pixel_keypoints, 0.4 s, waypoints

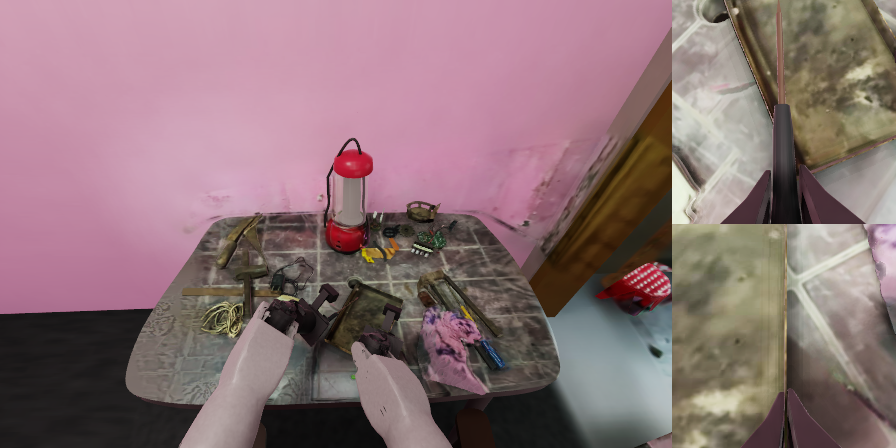R 135 324 915, 28 22 93, 88 32 -34, 2. L -34 265 884, 43 31 85, 66 53 -53, 18. Base. Camera 896, 1 -72 -69

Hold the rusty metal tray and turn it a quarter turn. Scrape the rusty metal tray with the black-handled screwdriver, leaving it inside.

R538684505545675502549679504 L465644500490651505486644494
